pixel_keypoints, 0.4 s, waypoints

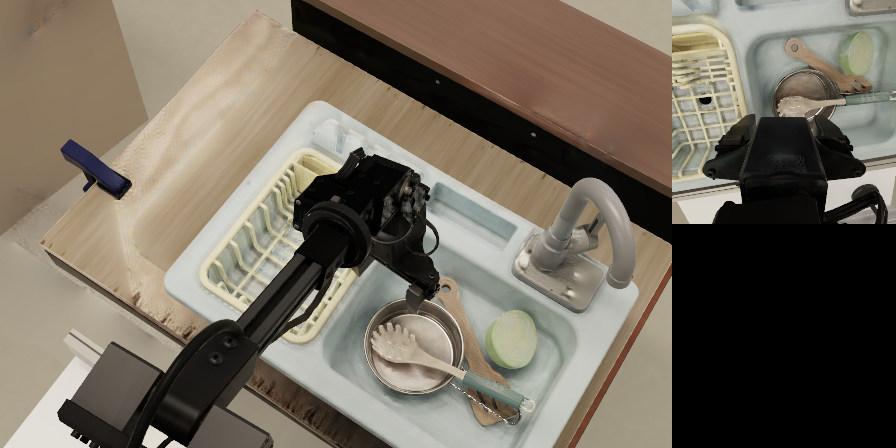R 50 49 778, 9 51 85, 76 52 -39, 56. Camera 868, 0 -43 -90

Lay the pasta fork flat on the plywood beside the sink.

R600552488591601491616688489
